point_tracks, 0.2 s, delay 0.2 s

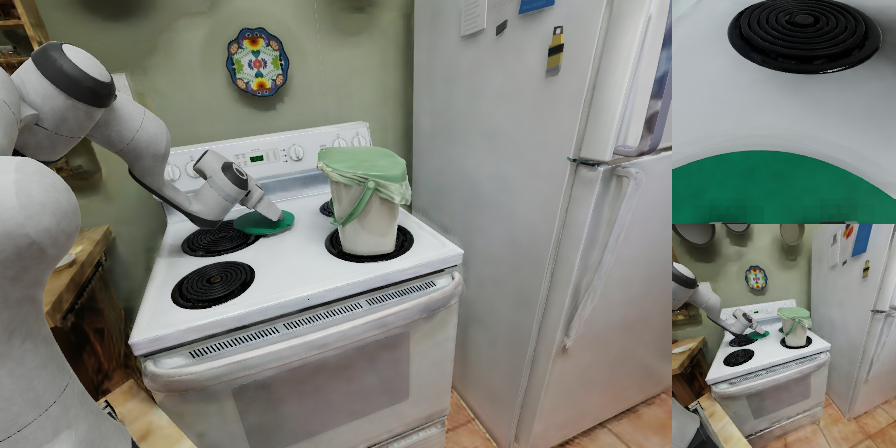R -187 -33 1056, 63 51 59, 49 33 -81, 29. Camera 438, -9 -90 -43
0: (248.2, 192.6, 0.986)
1: (274.9, 211.5, 1.076)
2: (280.3, 216.2, 1.036)

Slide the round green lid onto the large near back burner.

0: (235.6, 197.7, 0.966)
1: (264.1, 216.4, 1.056)
2: (269.0, 221.7, 1.015)
